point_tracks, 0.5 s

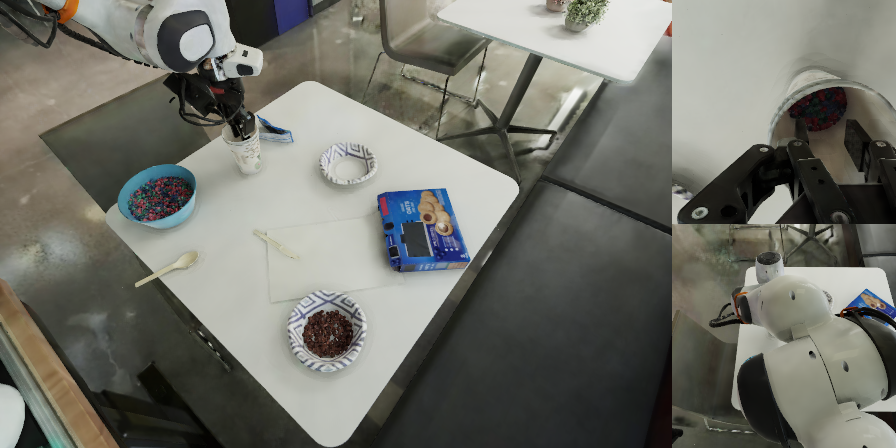R -231 -217 811, 2 58 82, -71 -57 42, 34. Camera 650, -1 -57 -82
0: (227.4, 91.5, 0.713)
1: (248.3, 140.8, 0.799)
2: (235.3, 130.8, 0.822)

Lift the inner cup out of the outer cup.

0: (228.1, 90.3, 0.713)
1: (249.1, 140.4, 0.799)
2: (234.3, 128.8, 0.824)
